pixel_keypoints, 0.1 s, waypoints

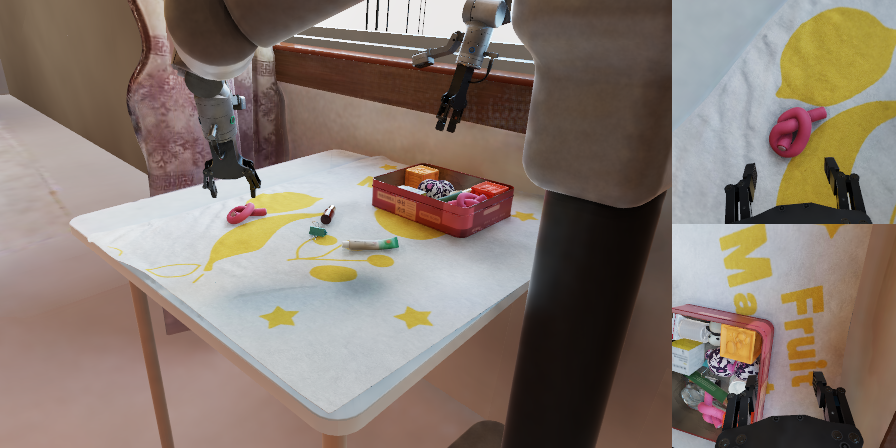R 258 -229 1136, -26 92 30, 59 -9 80, 56. L -197 -63 935, 1 68 73, 100 -1 0, 68. Camera 384, 0 -92 -40

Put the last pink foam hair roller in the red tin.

R626277500601353497617356502 L387378501422452501374453501
